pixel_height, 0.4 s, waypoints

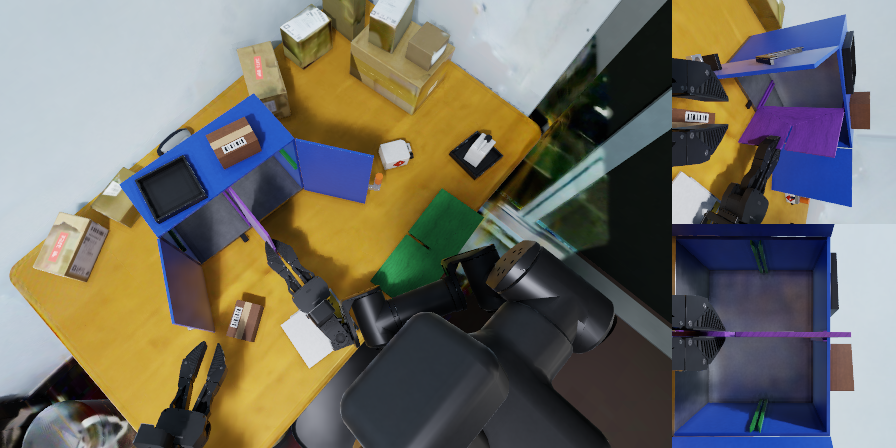R -146 918 242, -64 -6 77, 77 0 64, 5. L -248 860 13, 13 38 92, 99 0 -14, 25. Camera 1028, 0 95 31, 100 0 0

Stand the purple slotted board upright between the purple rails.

R253223114497500496495 L210351168500500500501
